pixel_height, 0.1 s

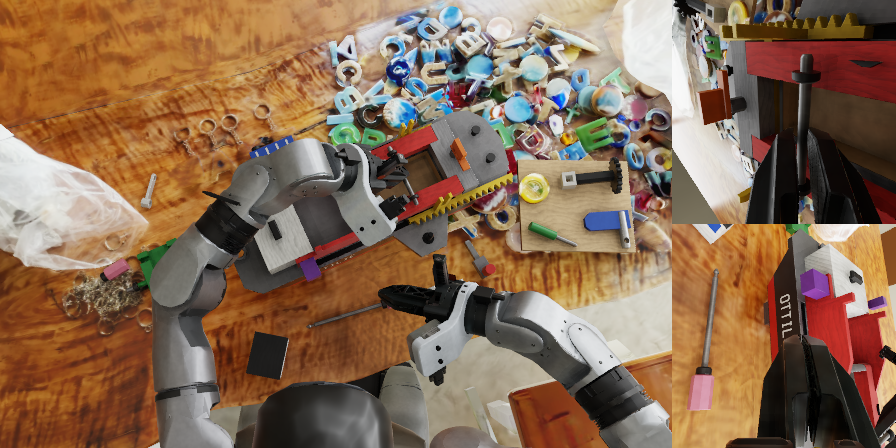R 63 723 78, -84 48 24, -22 -71 67, 0. L 84 736 232, 70 69 17, -64 72 -28, 5. Camera 846, 0 97 23, 100 0 0

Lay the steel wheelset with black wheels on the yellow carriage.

R387296124500500500500 L402176118502500499495
